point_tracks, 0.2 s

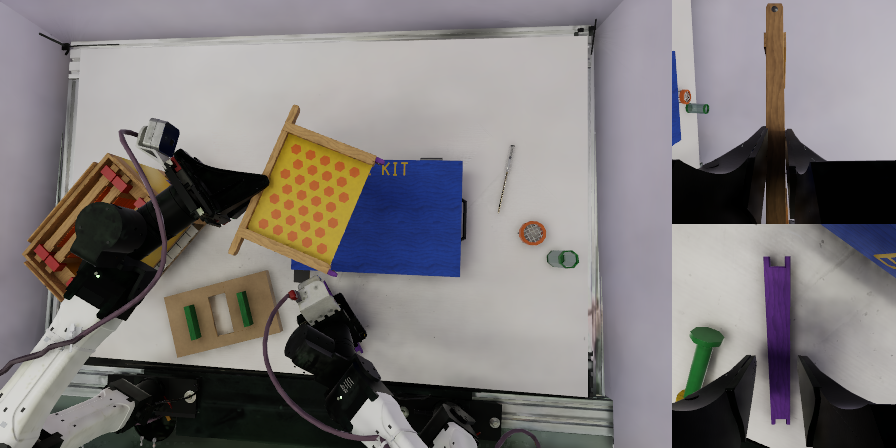R 0 189 859, -14 -38 92, 87 -48 -6, 35. L -103 -59 578, 81 -59 -1, -9 -12 -99, 14. Camera 896, -13 -5 -99
0: (346.0, 360.0, 0.749)
1: (324.1, 326.3, 0.860)
2: (348.4, 313.2, 0.857)
10: (185.8, 232.9, 0.579)
11: (255.1, 177.2, 0.561)
12: (261.9, 182.7, 0.595)

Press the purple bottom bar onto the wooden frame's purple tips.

0: (345.2, 359.2, 0.752)
1: (324.3, 325.0, 0.863)
2: (348.3, 312.1, 0.859)
10: (184.3, 231.8, 0.579)
11: (255.0, 177.3, 0.568)
12: (259.1, 180.6, 0.588)
